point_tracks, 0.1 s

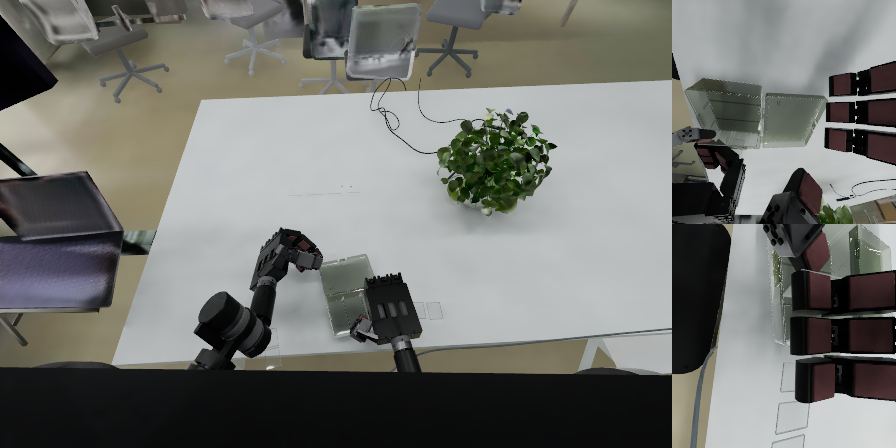R 86 251 904, -82 -9 56, 54 -41 73, 0, tips -16 95 158, -22 82 113, -25 101 90, -23 121 67. L -55 103 898, 79 -57 23, 19 -12 -97, 59, tips -23 -99 157, -25 -155 168, -28 -181 147, -27 -199 118. Base. Camera 933, -2 -57 -82
0: (406.8, 324.1, 0.836)
1: (364.9, 315.1, 0.897)
2: (368.3, 310.8, 0.911)
3: (-0.016, 0.095, 0.158)
4: (-0.022, 0.082, 0.113)
5: (-0.025, 0.101, 0.090)
6: (-0.023, 0.121, 0.067)
10: (281.0, 286.7, 0.871)
11: (318.5, 260.4, 0.860)
12: (314.7, 260.7, 0.937)
13: (-0.023, -0.099, 0.157)
14: (-0.025, -0.155, 0.168)
15: (-0.028, -0.181, 0.147)
16: (-0.027, -0.199, 0.118)
base: (0.000, 0.000, 0.000)

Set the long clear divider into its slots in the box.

0: (406.8, 324.3, 0.838)
1: (364.9, 315.3, 0.898)
2: (368.3, 311.0, 0.913)
3: (-0.017, 0.094, 0.158)
4: (-0.022, 0.083, 0.114)
5: (-0.024, 0.101, 0.090)
10: (281.0, 286.6, 0.871)
11: (318.5, 260.4, 0.860)
12: (314.7, 260.6, 0.937)
13: (-0.023, -0.099, 0.156)
14: (-0.025, -0.154, 0.168)
16: (-0.027, -0.199, 0.119)
